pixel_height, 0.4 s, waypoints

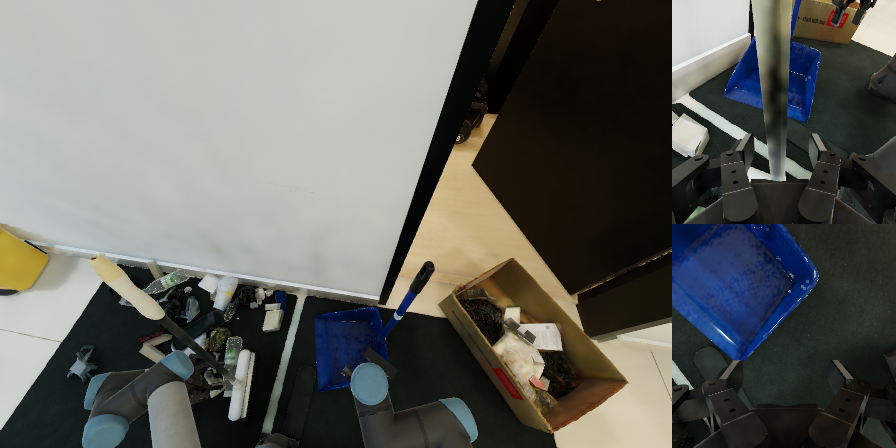R 51 932 30, 0 100 0, 78 0 -63, 76. L -387 927 64, 82 56 16, 32 -20 -93, 50. Camera 1198, -3 83 55, 100 3 0

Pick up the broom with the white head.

R363388266 L223372271500501500501
